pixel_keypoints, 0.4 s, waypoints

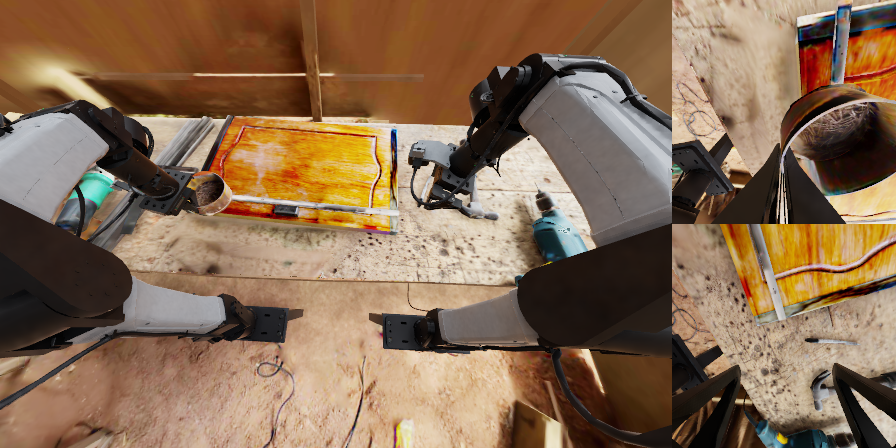R 232 -83 457, -15 34 93, 37 -85 37, 97. L -368 -40 494, 0 39 92, 24 -89 38, 5. Camera 568, 0 -40 -92

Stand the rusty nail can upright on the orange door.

R637398499592480497600419502 L368370640395417606393424613
